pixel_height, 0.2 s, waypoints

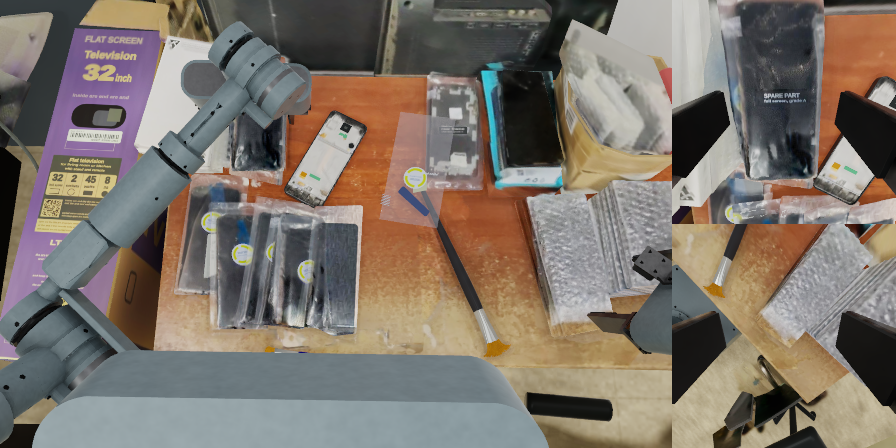R 353 772 152, -19 97 17, 67 0 74, 88. L -114 864 444, -2 97 25, 100 3 -2, 88. Camera 927, 0 95 30, 100 0 0

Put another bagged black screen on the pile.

R625293155500500500501 L258108077500500501500
